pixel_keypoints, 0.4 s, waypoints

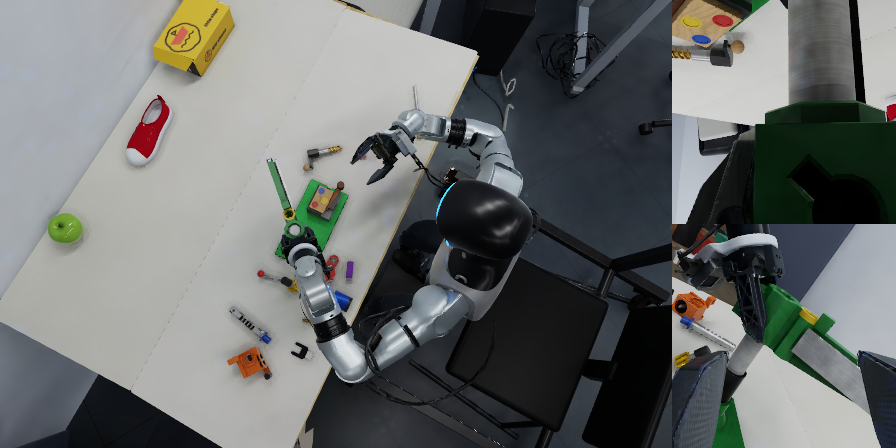R 59 -116 995, -66 69 -30, -58 -72 -38, 55. L -91 19 1020, -24 -50 83, -94 34 -7, 42. Camera 1159, 0 -24 -97

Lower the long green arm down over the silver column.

R560369500537442501516399499 L471560517457516517466513514
